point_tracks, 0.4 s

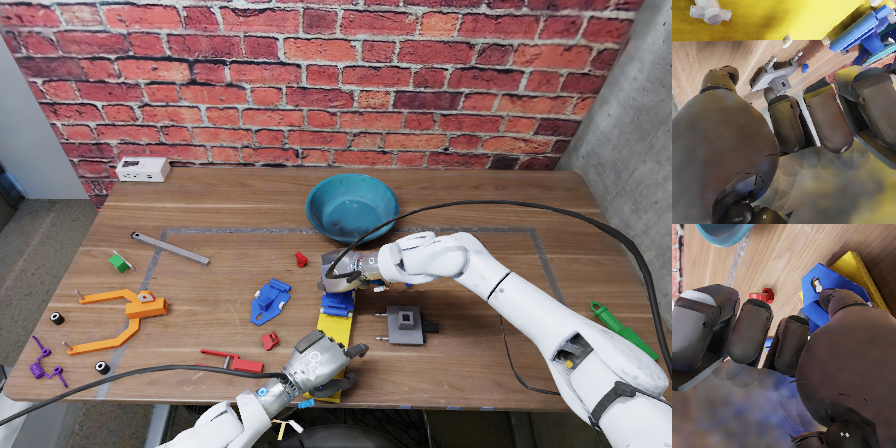R 12 135 986, 4 19 98, 99 14 -7, 15, tips -16 -144 244, -15 -167 245, -3 -137 150, 18 -140 143, 34 -151 127. L 40 293 856, 48 29 83, 35 -93 12, 34, tips -47 144 238, -46 186 238, -19 146 142, 0 150 131, 19 159 122. Camera 890, 0 -66 -75
0: (339.6, 277.4, 0.868)
1: (333.9, 279.5, 0.987)
2: (348.3, 281.7, 0.985)
3: (-0.016, -0.144, 0.244)
4: (-0.015, -0.167, 0.245)
5: (-0.003, -0.137, 0.150)
6: (0.018, -0.140, 0.143)
7: (0.034, -0.151, 0.127)
10: (326.8, 365.0, 0.756)
11: (359.9, 352.5, 0.859)
12: (350.9, 378.0, 0.852)
13: (-0.047, 0.144, 0.238)
14: (-0.046, 0.186, 0.238)
15: (-0.019, 0.146, 0.142)
16: (0.000, 0.150, 0.131)
17: (0.019, 0.159, 0.122)

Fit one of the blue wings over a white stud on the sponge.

0: (339.3, 279.4, 0.874)
1: (336.9, 281.8, 0.993)
2: (345.1, 283.1, 0.991)
10: (326.8, 364.9, 0.756)
11: (360.1, 351.9, 0.859)
12: (350.7, 378.6, 0.852)
14: (-0.045, 0.185, 0.237)
